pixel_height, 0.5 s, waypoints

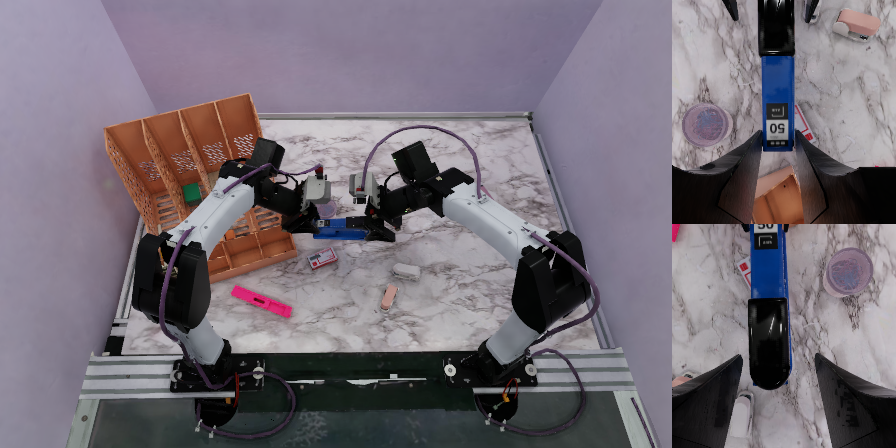R 86 822 450, -74 67 3, 4 0 100, 65. L -30 819 449, 82 58 -4, -3 -2 -100, 28. Camera 961, 1 88 48, 100 -2 0

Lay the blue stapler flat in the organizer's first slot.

R402216175497511494499 L316221156501501496472
